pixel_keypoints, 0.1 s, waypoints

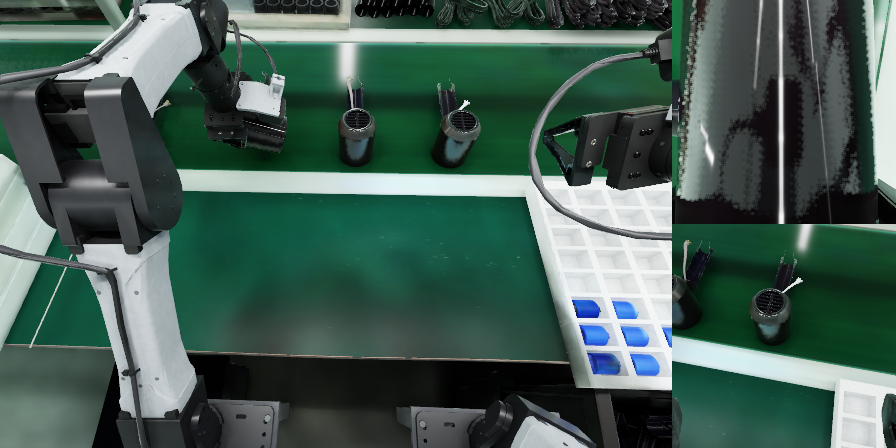R 287 -103 370, -13 -42 90, 98 -17 7, 98. L -181 -189 645, 7 25 97, -2 97 -25, 74. Camera 571, -1 -45 -89

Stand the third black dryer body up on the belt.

R871397501705373501808349502 L386277466396358480400320464
